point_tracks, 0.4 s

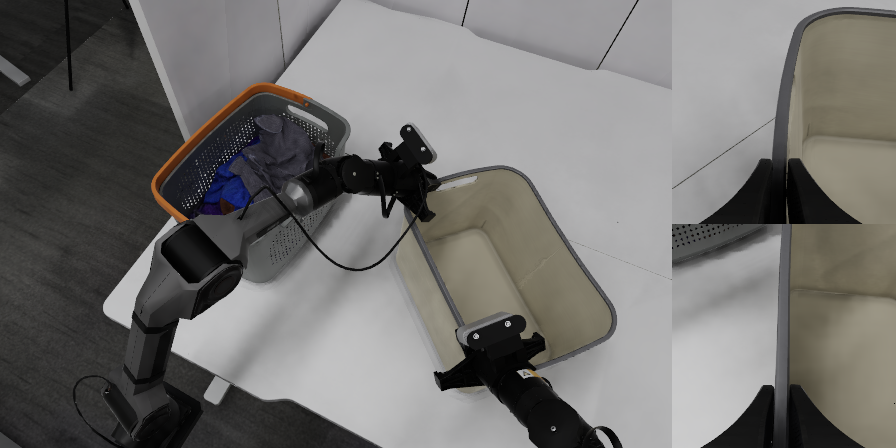R 200 172 750, -24 -28 93, 94 -31 15, 6. L 174 -76 887, 76 0 65, 39 80 -46, 7. Camera 942, 0 -52 -86
0: (510.5, 380.8, 0.639)
1: (458.0, 338.5, 0.748)
2: (473.3, 332.7, 0.752)
10: (386.2, 178.4, 0.808)
11: (435.2, 188.1, 0.880)
12: (428.0, 176.8, 0.893)

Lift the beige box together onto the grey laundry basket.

0: (510.9, 382.7, 0.629)
1: (460.0, 337.9, 0.739)
2: (471.9, 333.4, 0.741)
10: (384.4, 176.6, 0.794)
11: (433.5, 183.8, 0.868)
12: (428.1, 175.2, 0.877)
